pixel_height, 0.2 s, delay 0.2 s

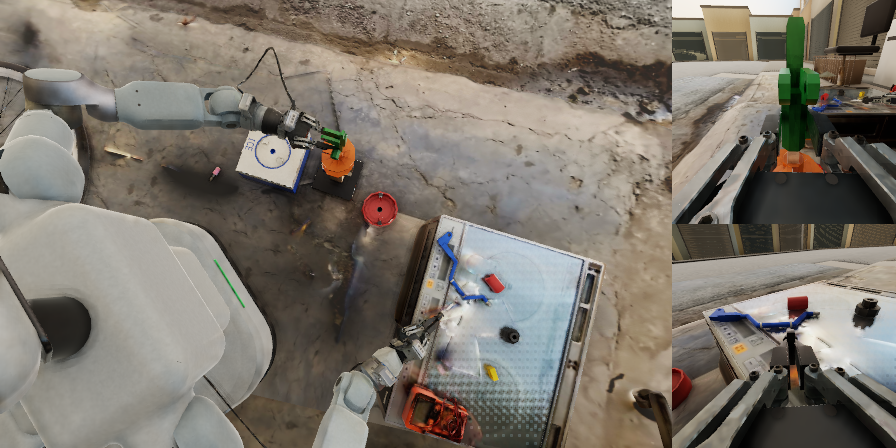R 272 1022 -147, 78 25 57, 59 1 -81, 8. L 0 901 302, 95 0 -31, -31 0 -95, 26. Camera 1253, 0 99 11, 100 0 0

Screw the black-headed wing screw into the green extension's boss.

R419296261484450487492 L337143352500500500474
